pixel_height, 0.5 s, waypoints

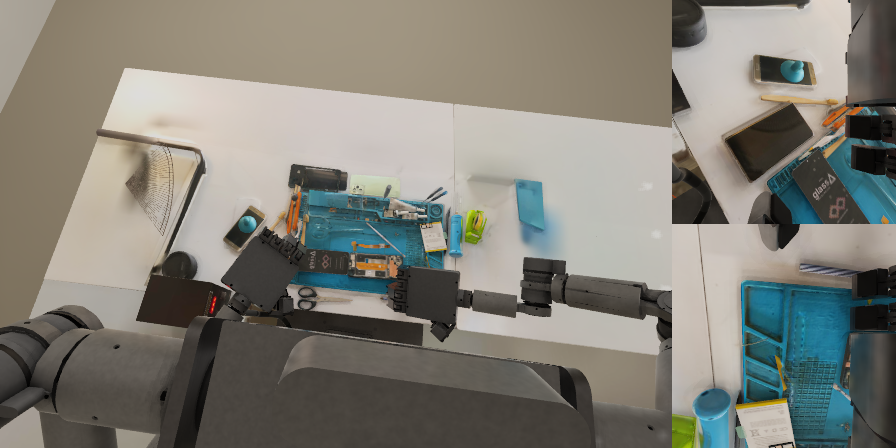R 242 994 81, 33 93 15, 60 -9 -80, 71, tips -106 -35 153, -140 -108 148, -121 -131 149, -52 -80 42, -35 -101 41. L -152 885 144, -25 96 10, -10 -13 99, 76, tips -107 43 150, -142 125 146, -117 143 148, -47 84 40, -29 104 40. Camera 1035, 0 96 30, 100 0 0

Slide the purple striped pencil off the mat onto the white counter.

R422308041499500500498t500500500i500500500m500500500r500500500l500500500 L278273151500500500499t500500500i500500500r500500500l500500500
